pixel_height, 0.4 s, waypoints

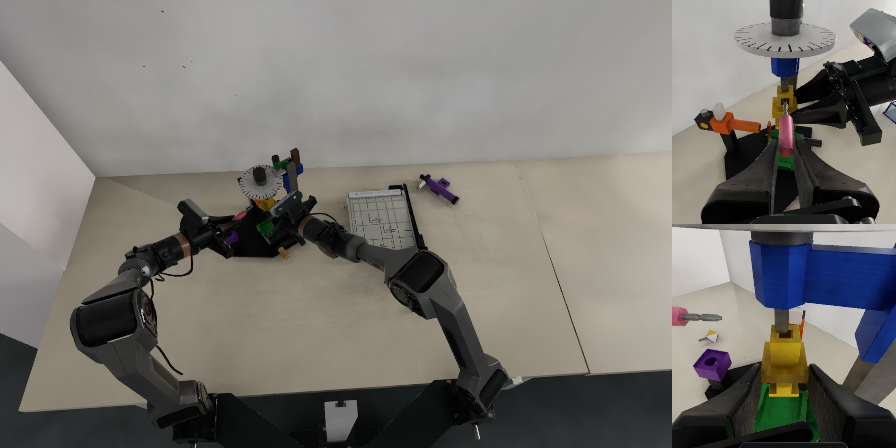R -159 871 584, -69 37 63, 67 0 74, 37. L -251 829 519, 63 39 67, 73 -1 -68, 12. Camera 992, 0 85 53, 100 0 0

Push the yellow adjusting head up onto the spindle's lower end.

R274208130500499501463 L233222163500500500488
